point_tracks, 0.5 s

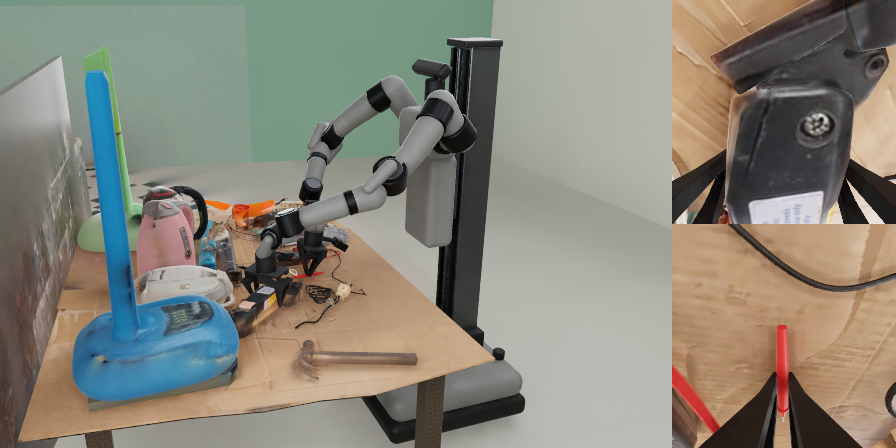R -82 144 1930, -14 95 30, 35 33 -88, 8. L -182 202 1714, 0 94 35, 91 14 -39, 74. Camera 813, 0 -94 -34
0: (313.7, 234.5, 1.895)
1: (307.3, 270.2, 1.943)
2: (310.2, 273.9, 1.918)
10: (266.1, 258.4, 1.673)
11: (283.4, 303.2, 1.696)
12: (252.6, 296.5, 1.732)

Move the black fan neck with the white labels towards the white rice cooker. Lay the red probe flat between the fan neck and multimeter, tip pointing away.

0: (313.5, 234.4, 1.894)
1: (305.5, 268.4, 1.955)
2: (311.4, 275.7, 1.905)
10: (266.1, 258.5, 1.673)
11: (285.9, 303.8, 1.693)
12: (250.2, 296.0, 1.735)
